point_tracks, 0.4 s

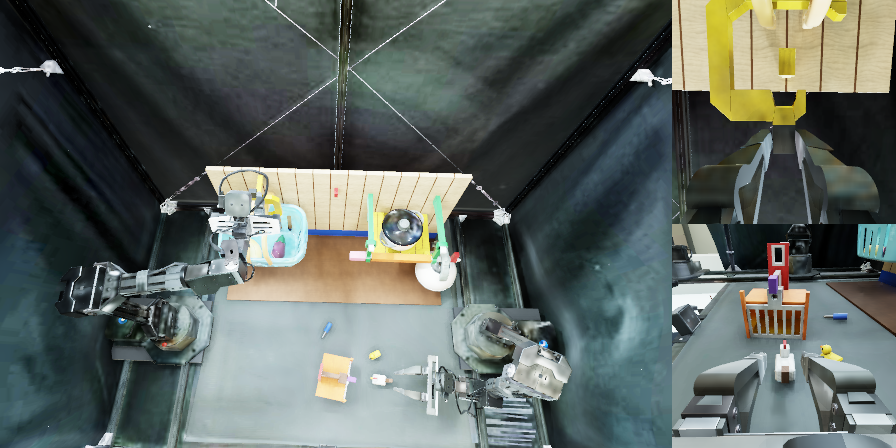R 173 441 1082, -98 -5 19, 13 -89 44, 33. L -197 -67 915, 3 -75 66, -100 -3 0, 18. Camera 1228, 2 -44 -90
0: (441.7, 386.6, 1.060)
1: (397.0, 391.3, 1.071)
2: (398.2, 371.2, 1.094)
10: (243.7, 234.8, 0.837)
11: (245.0, 195.5, 0.915)
12: (260.9, 196.0, 0.915)

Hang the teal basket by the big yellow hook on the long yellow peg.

0: (441.7, 386.7, 1.060)
1: (397.0, 391.5, 1.070)
2: (398.1, 371.0, 1.094)
10: (245.4, 234.1, 0.843)
11: (249.7, 195.0, 0.921)
12: (258.1, 195.2, 0.921)
